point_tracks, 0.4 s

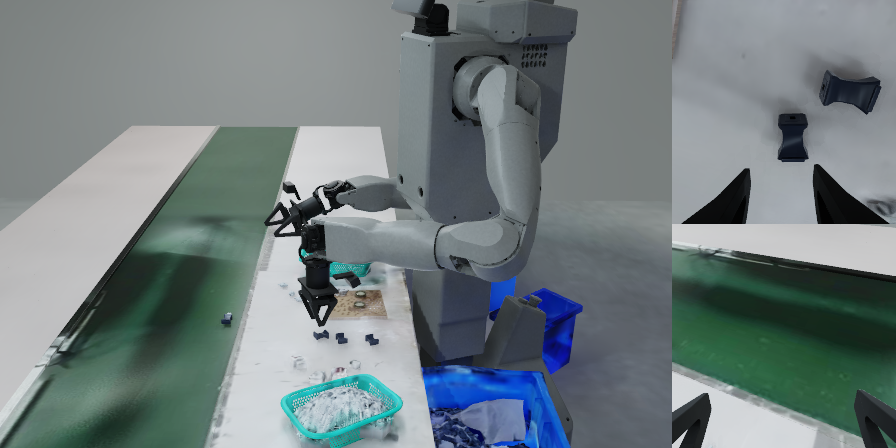R -179 11 2130, -86 46 -20, -37 -31 88, 89. L -44 227 1805, -1 94 35, 39 32 -86, 39. Camera 886, 0 -94 -34
0: (310.0, 208.6, 2.155)
1: (279.2, 233.9, 2.083)
2: (267.8, 222.0, 2.178)
10: (317.6, 272.7, 1.763)
11: (322.3, 323.5, 1.779)
12: (313.3, 312.8, 1.830)

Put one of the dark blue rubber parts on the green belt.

10: (318.0, 273.6, 1.761)
11: (322.9, 324.5, 1.777)
12: (313.6, 313.9, 1.828)
